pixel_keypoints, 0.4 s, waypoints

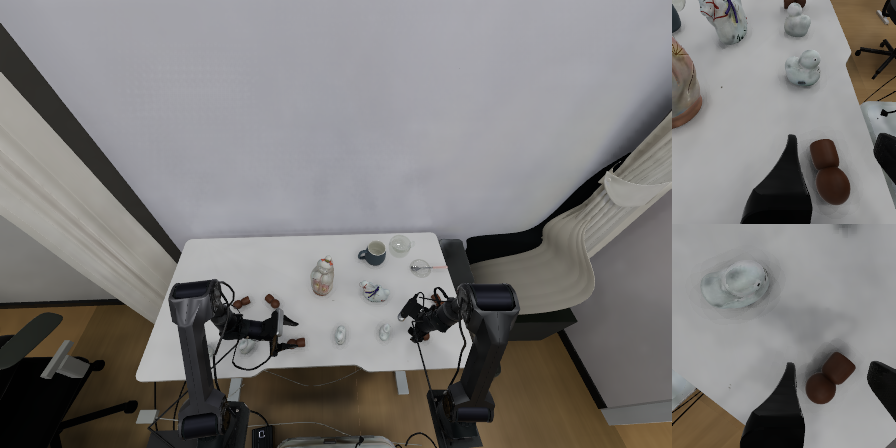R 291 364 973, -8 44 90, 64 -67 38, 63. L -144 385 940, 83 31 46, 7 77 -64, 67. Camera 1057, 1 -63 -78

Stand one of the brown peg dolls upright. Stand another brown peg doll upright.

R594627518577649515595638495 L407670473439691496439657487
